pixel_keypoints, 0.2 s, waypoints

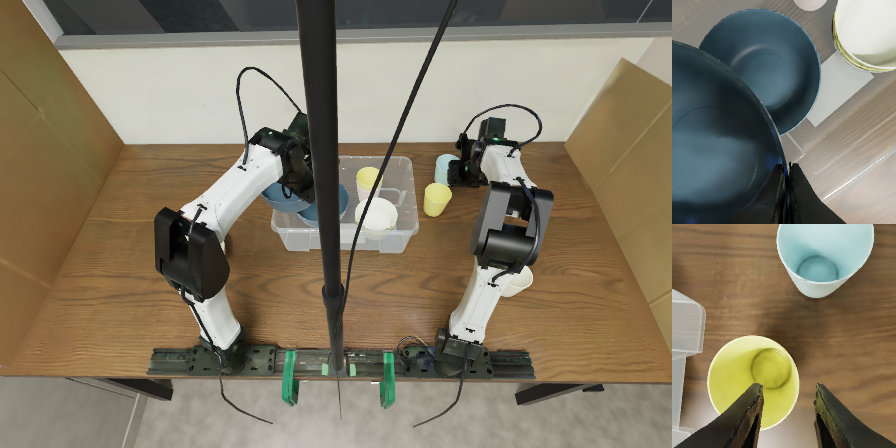R 336 -123 973, -10 10 99, 100 2 10, 29. L -59 -76 859, 20 25 95, 74 60 -31, 4. Camera 882, -2 -56 -83

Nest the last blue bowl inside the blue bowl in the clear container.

R641421503608437501627437504 L459423482476450489471443485
